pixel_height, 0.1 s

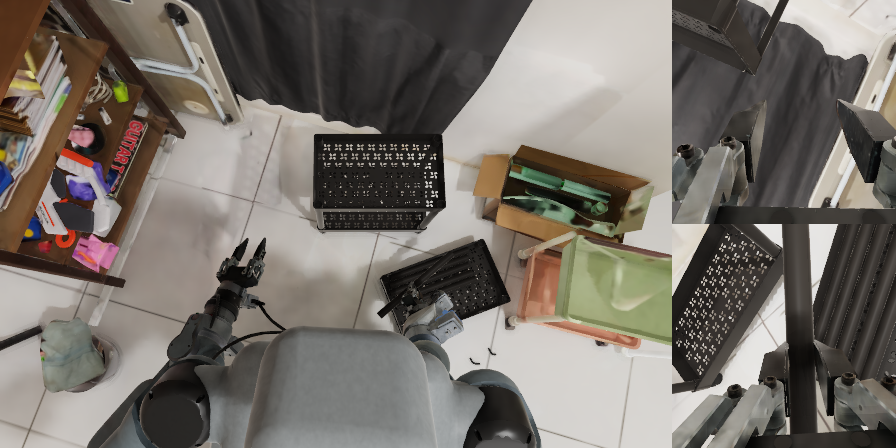R 197 1219 108, 7 81 58, 61 43 -67, 17. L -183 1065 195, 26 45 85, -91 42 6, 46. Camera 1445, 0 98 22, 100 0 0

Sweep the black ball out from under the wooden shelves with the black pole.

R407284254511491505483 L255242380500500500499
